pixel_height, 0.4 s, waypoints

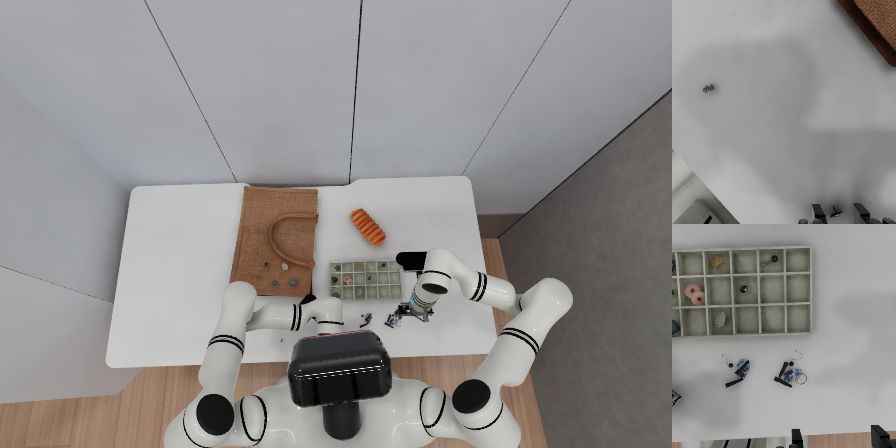R 208 1122 153, 1 99 -11, 100 0 4, 59. L -12 1280 116, 0 100 -1, 63 1 78, 27. Camera 1303, 0 94 35, 100 0 0

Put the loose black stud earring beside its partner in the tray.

R412315181500500500500 L331335014500500500499
